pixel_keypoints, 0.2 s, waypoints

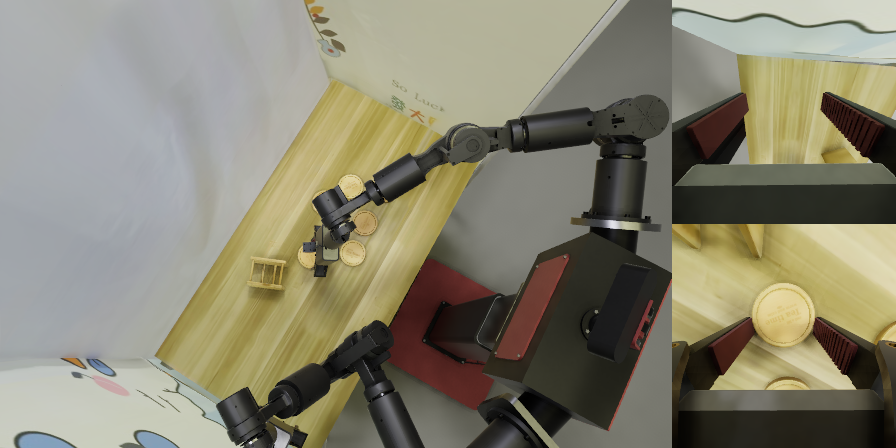R -61 91 1484, -22 21 95, 0 -98 22, 75. L -139 464 1214, -1 25 97, -89 -44 10, 86. Camera 1478, 0 -21 -98

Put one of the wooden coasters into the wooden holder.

R489534490480568491478524489 L435802498
